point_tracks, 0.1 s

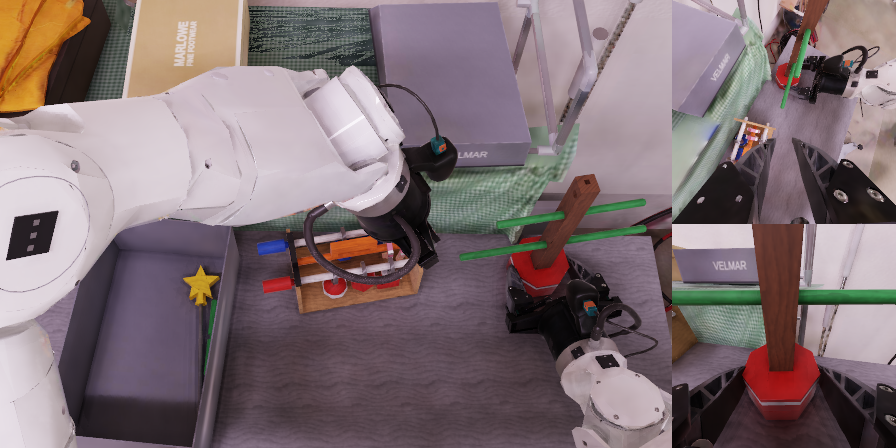R 277 63 1021, -15 -65 74, 99 -15 7, 72. L 94 19 846, 39 37 84, 42 74 -52, 28. Camera 876, 0 -44 -90
0: (573.0, 337.5, 0.932)
1: (506.2, 275.6, 1.018)
2: (571.2, 265.4, 1.024)
10: (383.0, 198.4, 0.745)
11: (429.3, 256.9, 0.833)
12: (408.8, 225.0, 0.858)

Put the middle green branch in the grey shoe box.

0: (572.8, 337.7, 0.932)
1: (520.7, 273.3, 1.019)
2: (556.7, 267.7, 1.023)
10: (420.8, 190.5, 0.743)
11: (460.3, 251.1, 0.832)
12: (441.8, 217.2, 0.857)
